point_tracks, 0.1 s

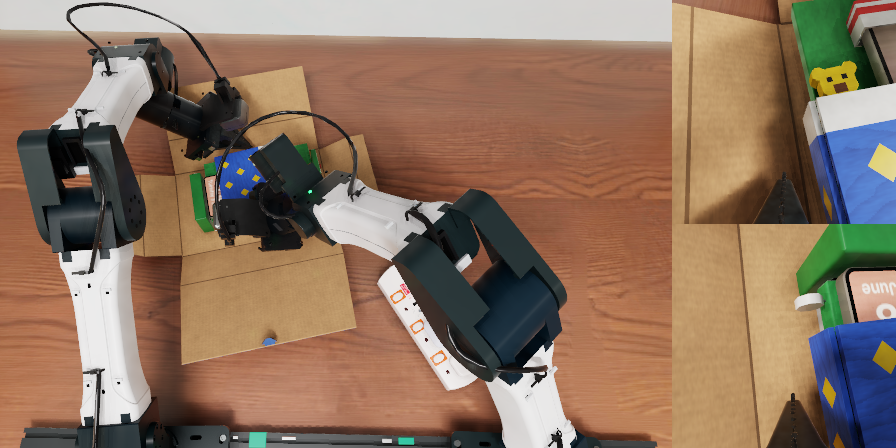R -134 6 771, -59 18 79, -17 -98 10, 0. L -165 -140 831, 72 27 64, 1 92 -40, 0. Camera 750, -1 -39 -92
0: (292.0, 213.4, 0.677)
1: (254.9, 233.8, 0.770)
2: (253.1, 221.8, 0.772)
10: (178.8, 116.4, 0.755)
11: (242.2, 149.2, 0.827)
12: (242.9, 139.6, 0.835)

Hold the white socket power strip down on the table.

0: (292.0, 214.0, 0.676)
1: (254.7, 235.0, 0.769)
2: (252.9, 223.0, 0.771)
